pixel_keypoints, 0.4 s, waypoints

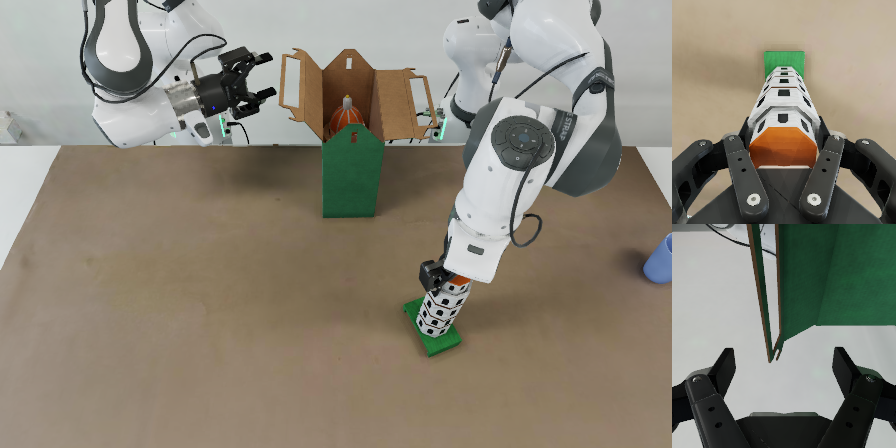R -132 -311 931, 85 -42 32, -2 58 82, 80. L 198 103 778, -2 57 82, -92 30 -23, 63. Camera 878, 2 -58 -81

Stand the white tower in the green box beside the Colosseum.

R383305500434247503439304498 L634384389599476401628478377
